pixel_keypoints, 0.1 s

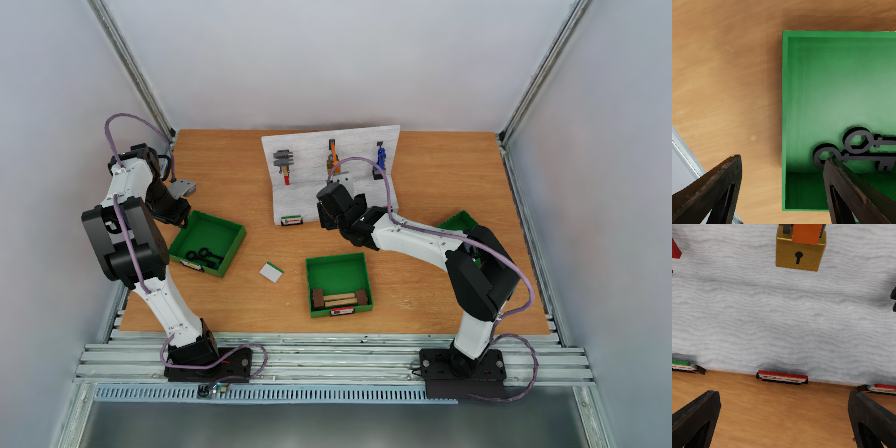R 9 -51 969, -14 -32 94, 98 -20 8, 75. L -433 -5 997, -1 51 86, 94 29 -16, 50. Camera 951, 1 -50 -86

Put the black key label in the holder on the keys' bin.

R508509550484484539521478539 L324460500352502501331493499
